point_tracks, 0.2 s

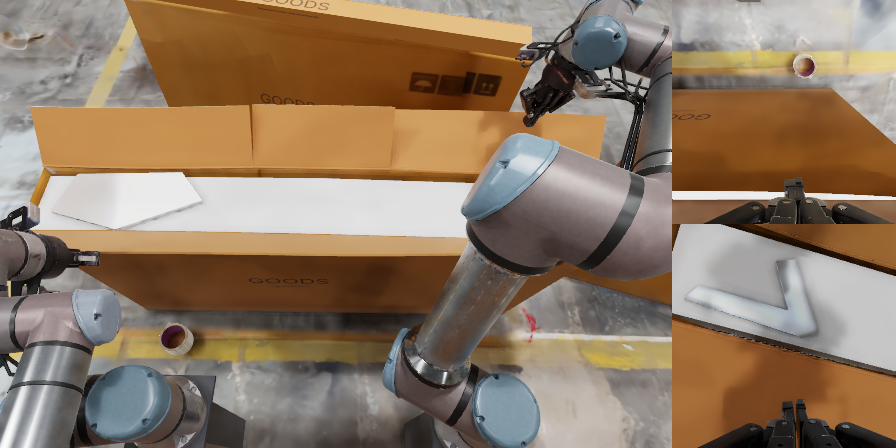R 444 -239 949, -13 52 84, -97 12 -23, 4. L -495 69 827, 0 11 99, -100 -3 0, 1. Camera 1567, 1 -51 -86
0: (560.5, 76.9, 0.847)
1: (534.1, 119.4, 0.951)
2: (525.0, 120.1, 0.946)
10: (46.8, 257.2, 0.707)
11: (83.3, 258.5, 0.827)
12: (93.6, 258.8, 0.827)

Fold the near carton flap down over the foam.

0: (527.0, 37.2, 0.896)
1: (511.0, 87.5, 0.987)
2: (502.9, 87.4, 0.985)
10: (44.3, 225.0, 0.698)
11: (81.6, 231.0, 0.817)
12: (91.9, 231.3, 0.817)
